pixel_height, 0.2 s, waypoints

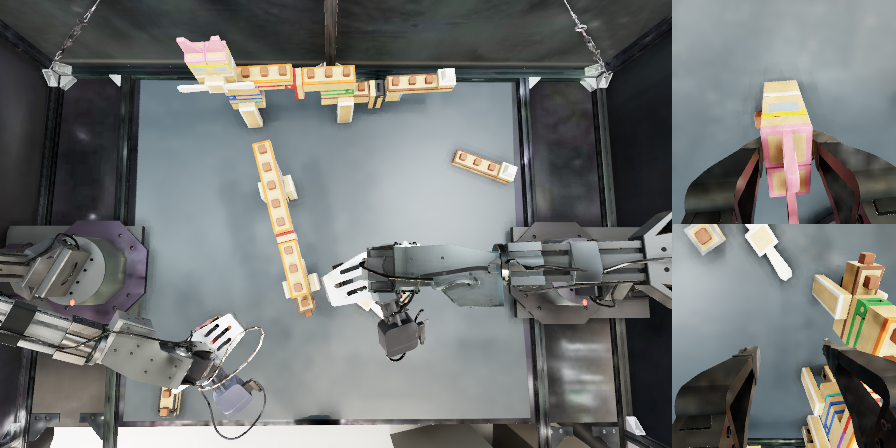R 51 672 0, -14 99 -2, -93 -14 -32, 48. L -214 790 -125, 1 100 -1, -75 0 -66, 31. Camera 850, 2 99 11, 100 -2 0

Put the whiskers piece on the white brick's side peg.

R362292094506458490501 L215337060500500500469
